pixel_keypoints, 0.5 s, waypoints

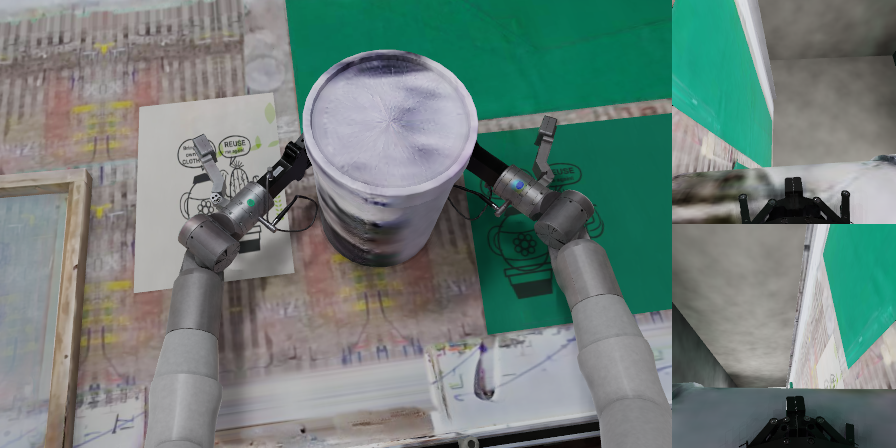R 179 -157 1090, -73 -60 33, 3 45 89, 0. L -35 -142 1078, 64 -68 36, 3 -45 -89, 0. Camera 1071, 0 -43 -90

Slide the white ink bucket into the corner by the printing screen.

R655436494599373494598383494 L442457494489384494489394494
